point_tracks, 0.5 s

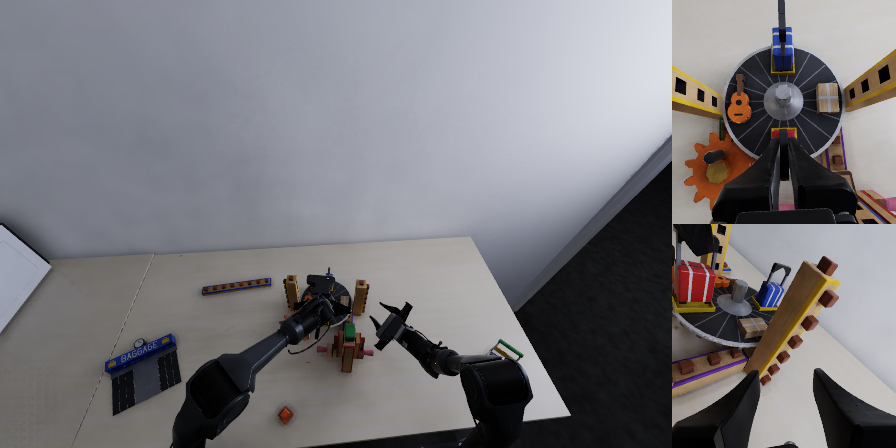R 136 285 911, -55 -33 77, 62 -78 11, 45. L -38 258 887, 1 24 97, 100 7 -3, 7. Camera 971, 2 -69 -72
0: (405.9, 336.4, 0.819)
1: (372.1, 321.0, 0.907)
2: (384.3, 304.6, 0.914)
10: (321.3, 308.4, 0.770)
11: (328.0, 306.8, 0.886)
12: (319.5, 306.1, 0.887)

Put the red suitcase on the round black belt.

0: (405.9, 336.4, 0.819)
1: (372.1, 321.0, 0.907)
2: (384.3, 304.7, 0.914)
10: (321.1, 310.2, 0.777)
11: (327.0, 308.1, 0.893)
12: (320.7, 307.6, 0.894)
